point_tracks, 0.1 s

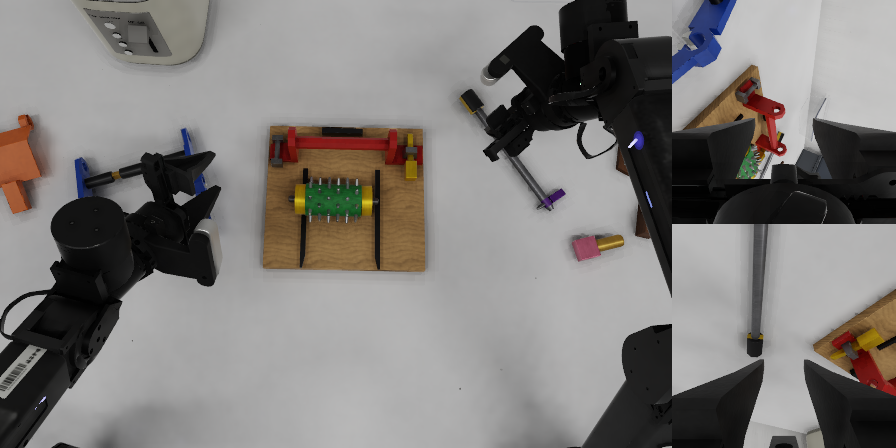R 221 -135 715, -27 -1 96, -75 63 -21, 35. L -156 -60 660, 47 -64 61, 4 -67 -74, 53. Camera 759, 0 -24 -97
0: (562.9, 103.5, 0.600)
1: (515.6, 110.2, 0.721)
2: (487.6, 134.5, 0.709)
10: (141.8, 239.6, 0.587)
11: (205.1, 152.6, 0.633)
12: (212.9, 196.6, 0.687)

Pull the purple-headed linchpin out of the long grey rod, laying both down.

0: (565.7, 103.6, 0.607)
1: (524.1, 111.8, 0.729)
2: (494.6, 133.4, 0.719)
10: (139.3, 239.9, 0.583)
11: (200.0, 148.8, 0.624)
12: (209.3, 192.5, 0.681)
